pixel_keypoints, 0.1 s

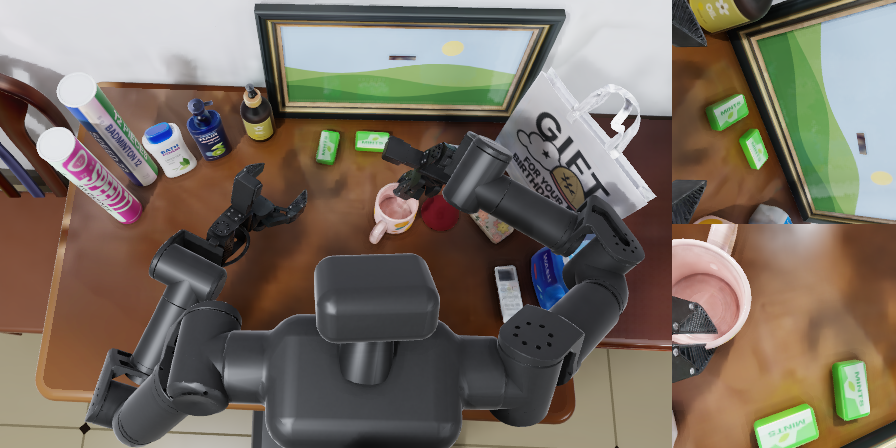R 150 -85 1355, -34 17 92, 30 -92 27, 9. L -104 -106 1288, 50 -58 64, 83 53 -17, 108. Camera 1352, 0 -29 -96

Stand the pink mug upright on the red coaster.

R593421487567447489569435487 L432435515487432516449378517
